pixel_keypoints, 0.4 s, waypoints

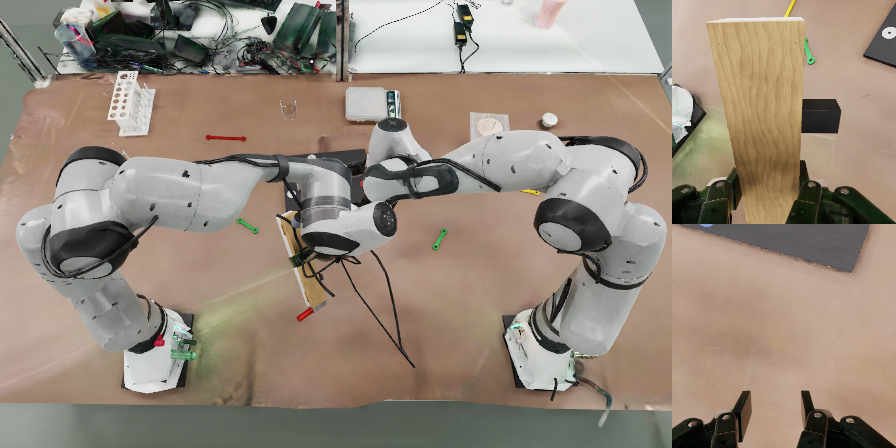R 101 -6 1312, -9 63 77, 91 -27 33, 46. L -86 80 1138, -50 25 83, 72 -41 56, 45. Camera 1286, 0 -45 -89

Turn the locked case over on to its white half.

R545475531534508545551500534 L476517527466540517461550538
